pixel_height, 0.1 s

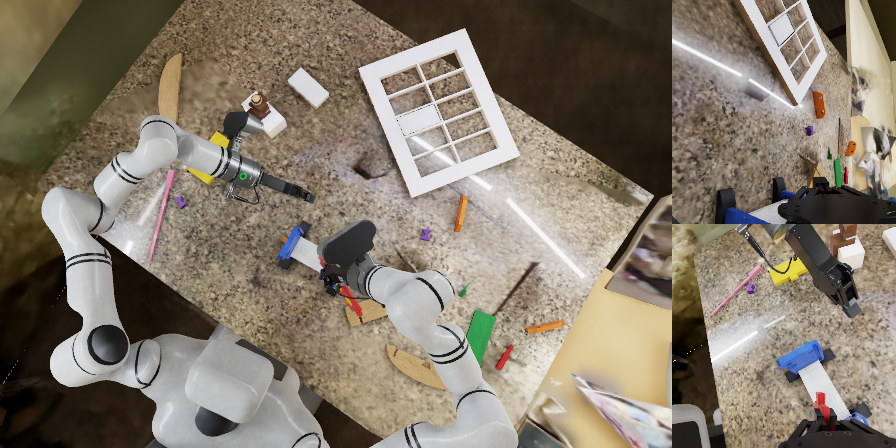R -8 937 22, -40 90 15, 78 26 57, 8. L -50 980 166, 74 64 -21, 58 -77 -27, 3. Camera 1163, 1 99 11, 100 -1 0

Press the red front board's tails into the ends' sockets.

R320274218500492496492 L308197165498502503499
